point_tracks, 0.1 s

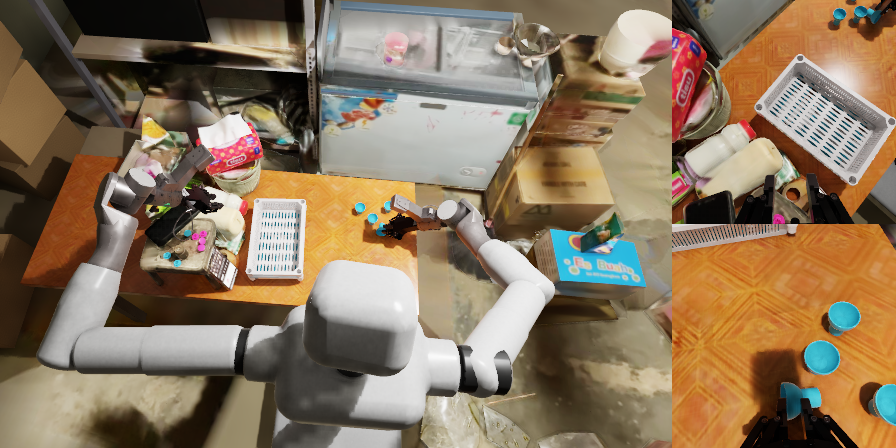R 168 18 1371, -70 18 70, 24 -86 46, 13. L -329 -61 1101, 43 5 90, 64 69 -35, 29. Camera 1257, 1 -46 -89
0: (415.2, 223.0, 1.287)
1: (384.8, 233.4, 1.364)
2: (386.6, 225.1, 1.379)
10: (180.9, 196.4, 0.993)
11: (220.0, 207.6, 1.093)
12: (210.4, 195.5, 1.110)

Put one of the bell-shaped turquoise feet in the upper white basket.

0: (417.1, 218.2, 1.261)
1: (386.1, 228.0, 1.338)
2: (387.5, 221.4, 1.350)
10: (181.0, 196.3, 0.993)
11: (220.2, 207.6, 1.092)
12: (210.4, 195.4, 1.110)
